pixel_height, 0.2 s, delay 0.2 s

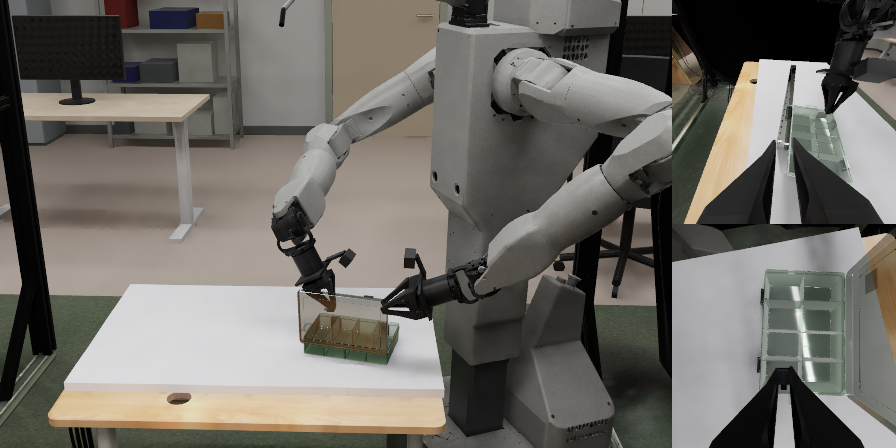R -11 795 1637, 46 88 -12, -24 -1 -97, 13. L 106 726 1486, -91 39 17, 14 -10 99, 20. Camera 881, 0 34 94, 100 0 0

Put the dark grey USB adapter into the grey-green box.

R330306080502503506487 L387306155500500500499
